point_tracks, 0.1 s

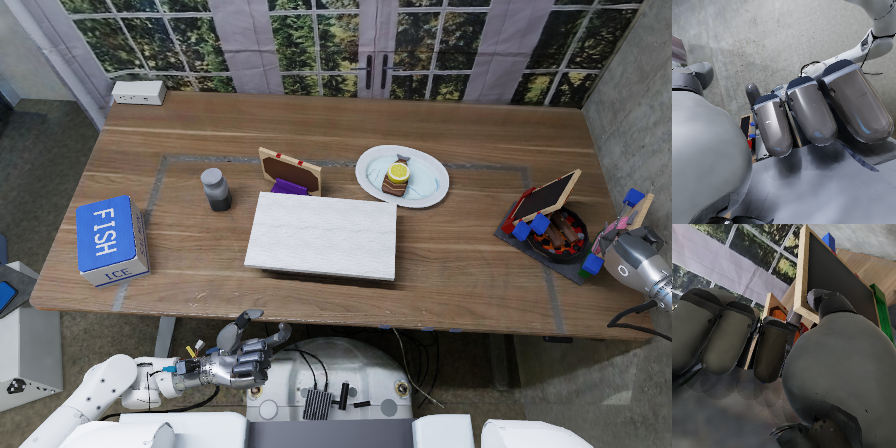R 593 24 874, 53 -58 61, 82 55 -18, 8, tips -49 -151 232, -50 -168 231, -25 -143 134, -4 -144 128, 9 -151 122. L -121 179 793, 45 -62 -65, 85 51 11, 35, tips -84 136 223, -82 179 223, -40 140 131, -21 144 128, -4 149 121. Camera 986, 1 -50 -86
0: (622.8, 274.7, 0.800)
1: (623.8, 231.8, 0.876)
2: (636.7, 239.5, 0.871)
3: (-0.049, -0.151, 0.232)
4: (-0.050, -0.168, 0.231)
5: (-0.025, -0.143, 0.134)
6: (-0.004, -0.144, 0.128)
7: (0.009, -0.151, 0.122)
10: (248.9, 350.2, 0.870)
11: (283.2, 329.5, 0.796)
12: (256.8, 314.7, 0.790)
13: (-0.084, 0.136, 0.223)
14: (-0.082, 0.179, 0.223)
15: (-0.040, 0.140, 0.131)
16: (-0.021, 0.144, 0.128)
17: (-0.004, 0.149, 0.121)

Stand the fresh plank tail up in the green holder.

0: (620.9, 275.7, 0.807)
1: (623.5, 234.2, 0.882)
2: (632.7, 239.7, 0.879)
4: (-0.050, -0.167, 0.231)
10: (248.9, 350.2, 0.870)
11: (283.8, 329.8, 0.796)
12: (256.2, 314.3, 0.789)
